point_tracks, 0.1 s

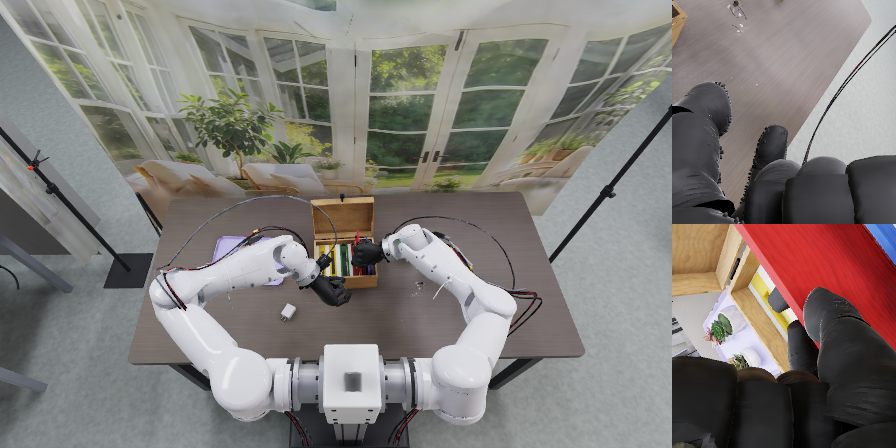R 84 114 1394, -10 39 92, 99 3 10, 2, tips 21 -134 188, 18 -152 184, -2 -123 118, 10 -123 107, 24 -120 99. L 33 203 1220, 61 -8 79, 43 87 -24, 30, tips -24 119 198, -21 159 195, -28 122 116, -12 121 111, 6 120 103. Camera 1365, -2 -57 -82
0: (365.0, 244.3, 1.284)
1: (356.3, 255.6, 1.393)
2: (362.4, 255.8, 1.395)
3: (0.021, -0.134, 0.188)
4: (0.018, -0.152, 0.184)
5: (-0.002, -0.123, 0.118)
6: (0.010, -0.123, 0.107)
7: (0.024, -0.120, 0.099)
10: (322.3, 297.0, 1.125)
11: (350.0, 295.5, 1.214)
12: (342.9, 281.0, 1.226)
13: (-0.024, 0.119, 0.198)
14: (-0.021, 0.159, 0.195)
15: (-0.028, 0.122, 0.116)
16: (-0.012, 0.121, 0.111)
17: (0.006, 0.120, 0.103)

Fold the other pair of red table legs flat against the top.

0: (365.5, 245.6, 1.289)
1: (356.8, 256.5, 1.398)
2: (362.2, 256.7, 1.401)
3: (0.020, -0.135, 0.188)
10: (322.3, 297.1, 1.125)
11: (350.1, 295.8, 1.214)
12: (342.8, 280.8, 1.226)
